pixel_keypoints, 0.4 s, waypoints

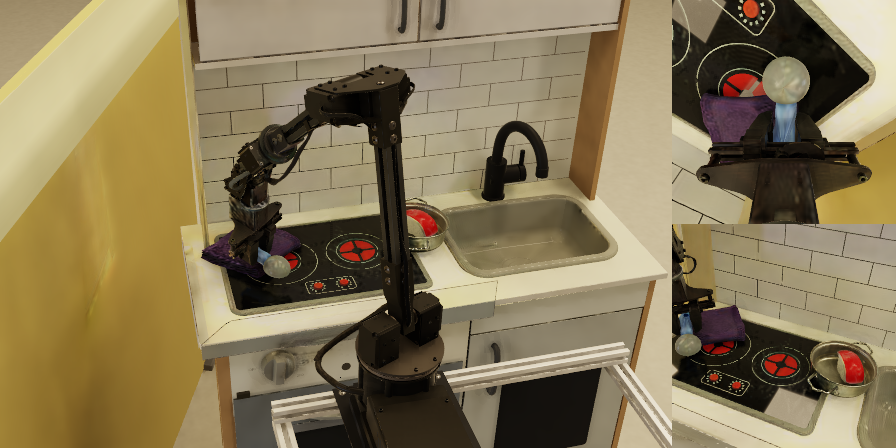R -110 36 1291, -7 70 71, -60 54 -59, 23. Camera 784, 0 -84 -55

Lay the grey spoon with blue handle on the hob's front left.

R421442498427527496410548499
